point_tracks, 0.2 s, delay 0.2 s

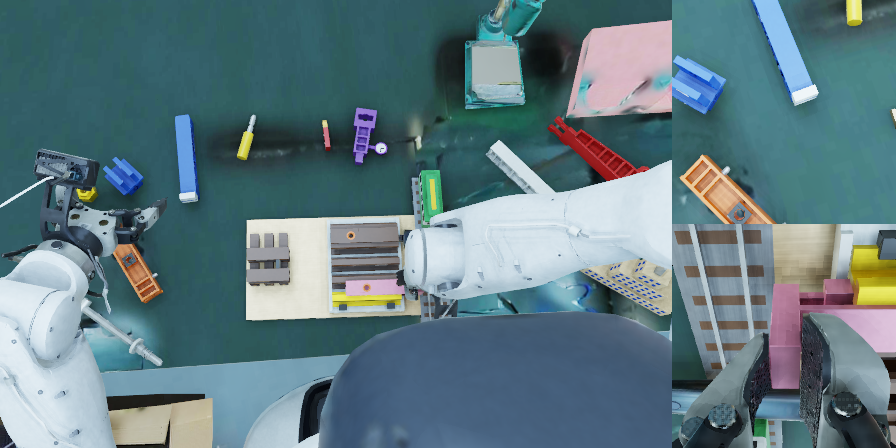R 144 103 995, 0 26 97, -100 3 -1, 13. L -311 -46 844, 16 -63 76, 98 19 -5, 120. Camera 1050, 0 -26 -97
0: (431.6, 271.4, 0.879)
1: (429.9, 284.0, 0.995)
2: (410.6, 284.7, 0.995)
10: (79.7, 246.5, 0.752)
11: (167.9, 201.4, 0.840)
12: (74.8, 183.1, 0.848)

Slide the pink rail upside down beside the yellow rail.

0: (422.4, 271.2, 0.880)
1: (420.4, 283.8, 0.996)
2: (405.0, 284.3, 0.996)
